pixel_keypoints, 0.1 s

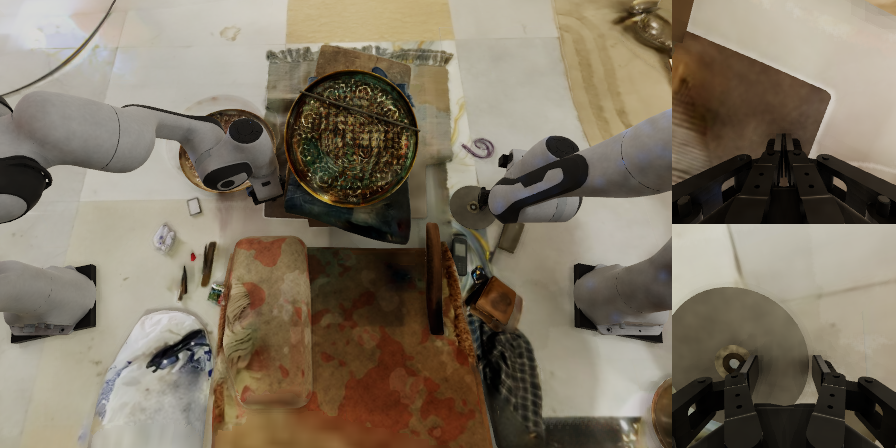R 454 -48 1075, -4 34 94, 98 18 -2, 47. L -186 -83 1092, 2 35 94, -94 33 -11, 1. Camera 1017, -1 -34 -94

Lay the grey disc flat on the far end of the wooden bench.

R672448501642472501662477501 L430432508436462508440459507
